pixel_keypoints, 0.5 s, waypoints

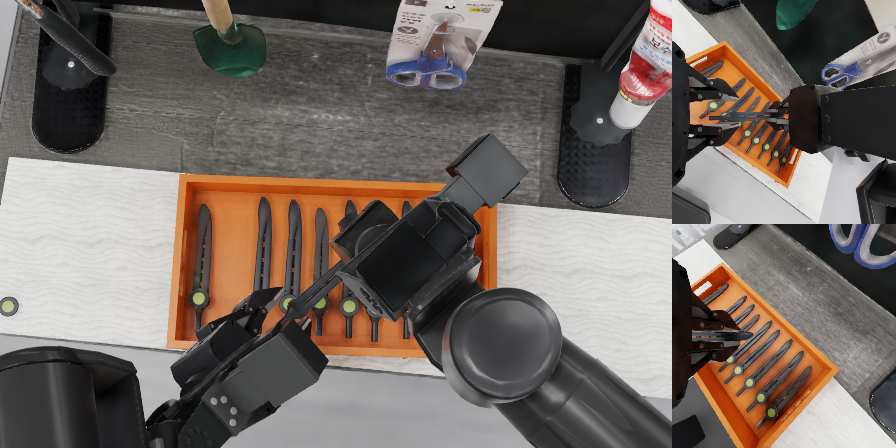R 23 29 868, -17 2 98, 66 75 10, 13. L -50 87 828, 38 -43 82, 63 77 11, 30. Camera 950, 0 -21 -98

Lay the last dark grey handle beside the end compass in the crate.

R544546499509531500522555499 L383767499467680496429614496
